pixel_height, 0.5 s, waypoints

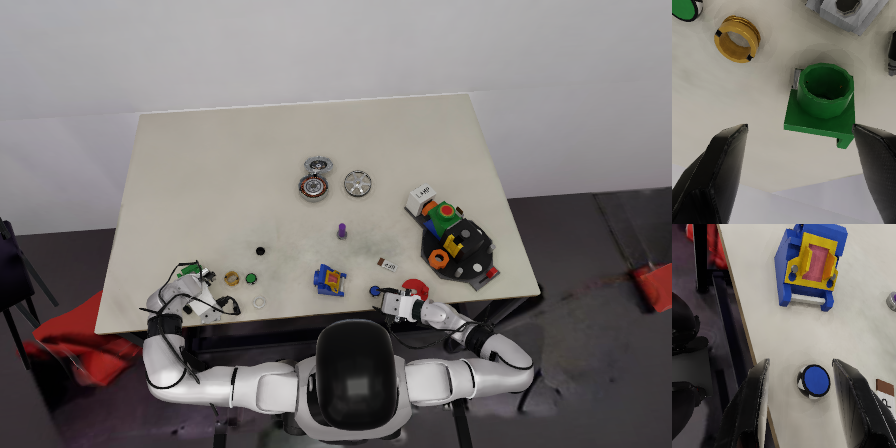R 112 984 338, -79 47 39, 23 -36 90, 39. L -336 940 363, -13 89 44, -81 16 -57, 60. Camera 1049, 0 87 50, 100 0 0

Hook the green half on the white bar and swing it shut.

R378299066500500500500 L195286090495502520501
